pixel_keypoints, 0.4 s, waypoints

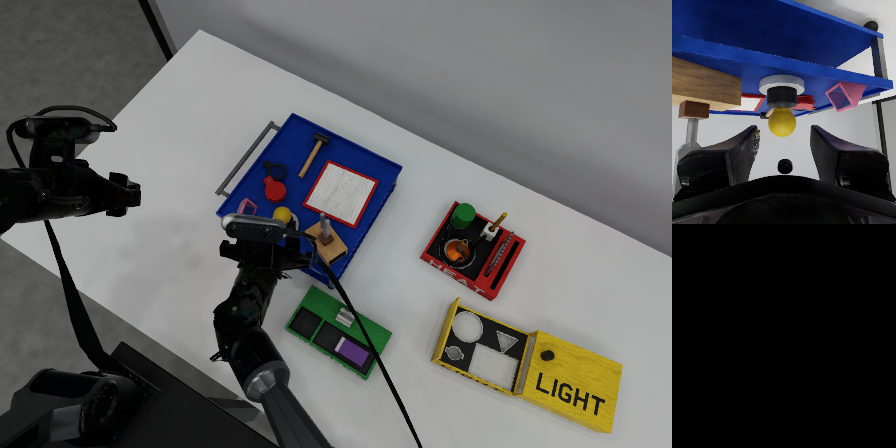R -102 5 735, 12 -59 80, -99 -13 4, 49. L -309 -50 602, 9 -12 99, -99 -12 7, 47. Camera 835, 0 -39 -92

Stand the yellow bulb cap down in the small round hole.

R431549544468488538427479538 L217454500257443500305452500
